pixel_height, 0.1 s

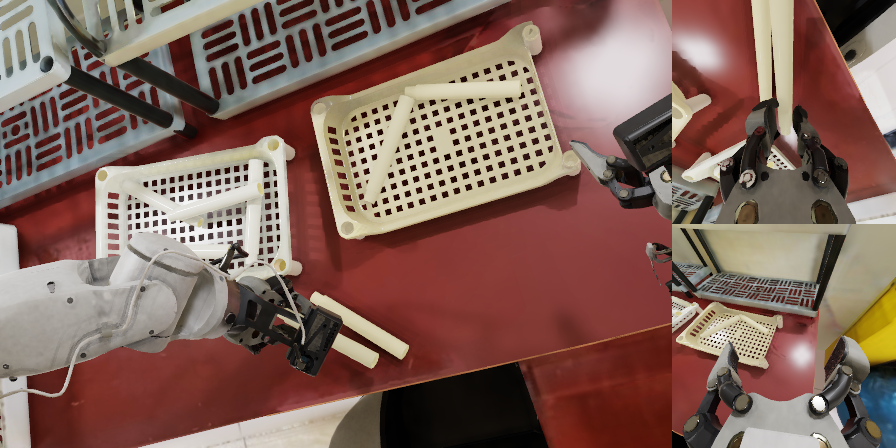R 42 655 204, -45 28 85, 88 -2 48, 120. L -354 808 11, 23 97 -11, -45 0 -89, 18. Camera 857, -35 93 15, 94 35 0

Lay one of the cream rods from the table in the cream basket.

L291320068500500500482
